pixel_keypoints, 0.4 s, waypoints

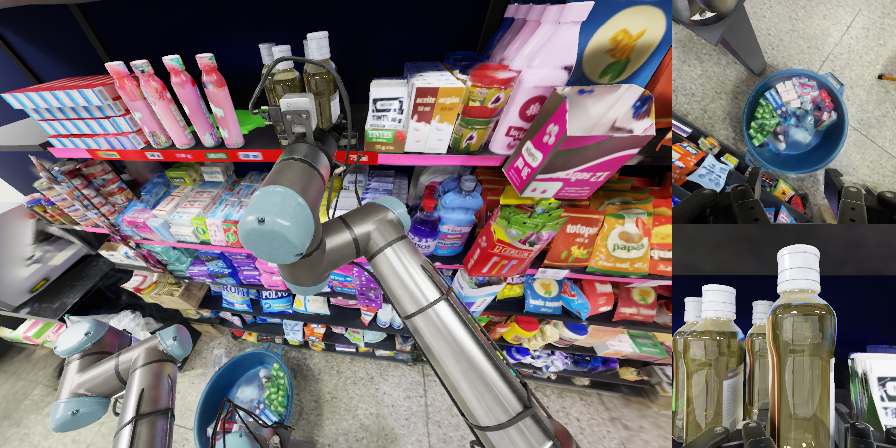R -19 -207 443, 15 -70 69, 99 5 -16, 52. L -518 456 680, 8 71 70, -92 33 -23, 56. Camera 1773, -8 -71 -70

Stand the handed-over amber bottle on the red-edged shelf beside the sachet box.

R479386514485346504500345518 L308703499319728497348709500
